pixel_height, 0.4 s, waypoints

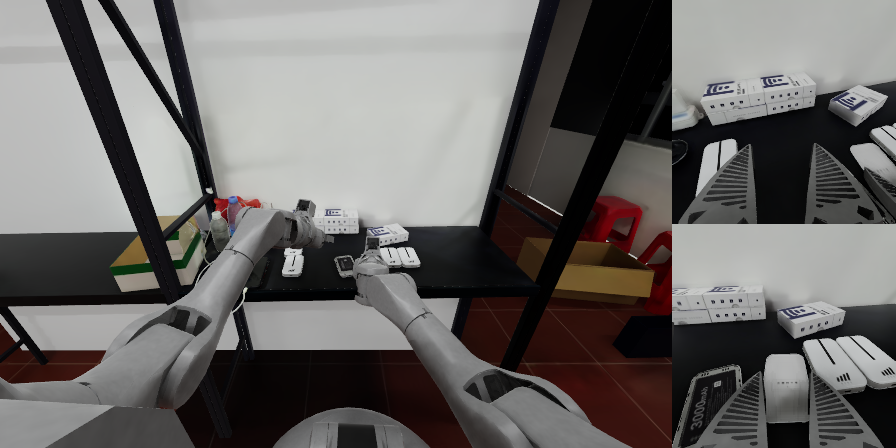R 113 541 758, 11 46 88, 99 1 -13, 58. L -59 472 802, 22 56 80, 96 0 -27, 77. Base. Camera 557, 0 46 89, 100 1 0

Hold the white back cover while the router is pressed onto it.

R370261019500500500493 L320238085500500500501 B500500500
